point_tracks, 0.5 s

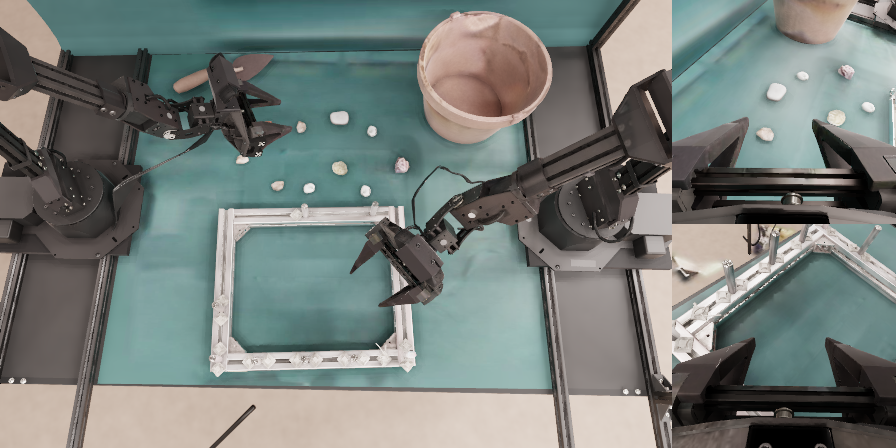R 58 107 813, -70 61 36, -64 -76 5, 70. L -106 -209 902, 86 -17 48, 38 84 -38, 62. Camera 895, 1 -31 -95
0: (423.2, 244.4, 0.770)
1: (386.5, 306.1, 0.811)
2: (352.9, 265.9, 0.815)
10: (219.2, 118.7, 0.844)
11: (288.0, 131.1, 0.886)
12: (273.7, 98.9, 0.917)

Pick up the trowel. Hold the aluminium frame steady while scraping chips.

0: (422.4, 236.5, 0.746)
1: (407.0, 301.8, 0.805)
2: (361.5, 275.9, 0.801)
10: (171.0, 90.5, 0.850)
11: (240.0, 102.9, 0.902)
12: (226.4, 78.0, 0.933)
